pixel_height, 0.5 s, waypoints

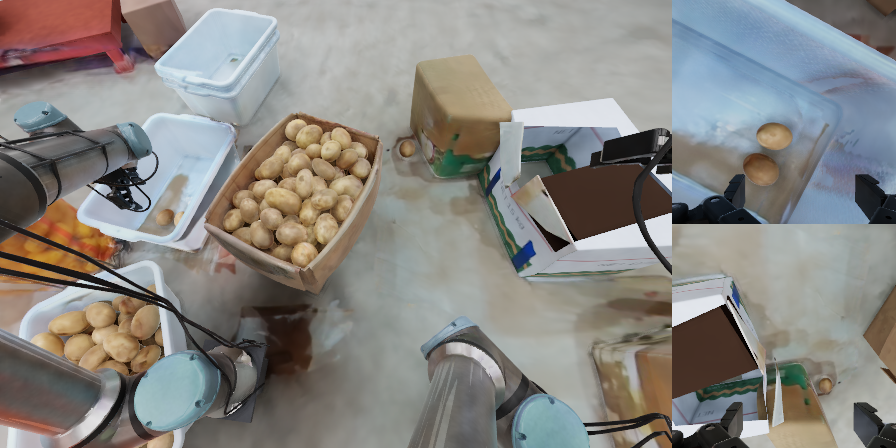R 413 329 253, 3 88 47, -99 -3 12, 88. L -631 683 443, 0 100 -1, 22 -1 -98, 88. Camera 933, -3 90 44, 100 4 0

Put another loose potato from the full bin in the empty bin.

L115260295494472495500
